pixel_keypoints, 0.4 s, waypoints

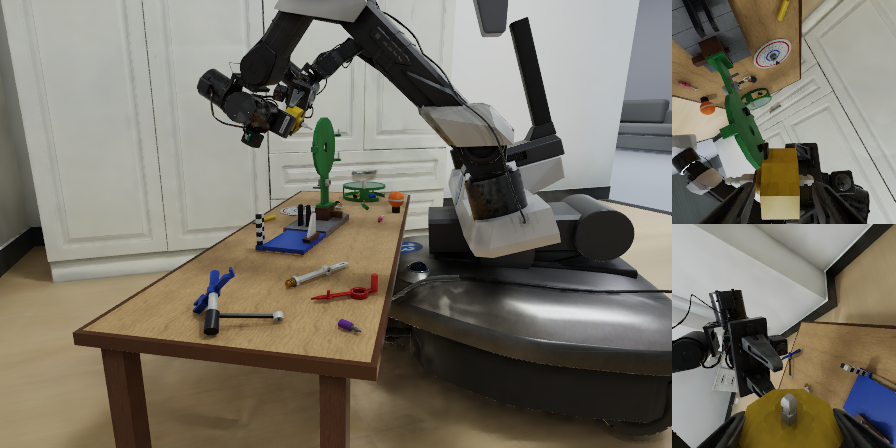R -110 -256 1022, -20 62 -76, -27 71 65, 56. L -124 -231 968, 24 -9 97, -86 -47 17, 39. Camera 600, 0 -97 -25

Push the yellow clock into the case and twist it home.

R464317527453335540451354513 L423335500435340499454355501
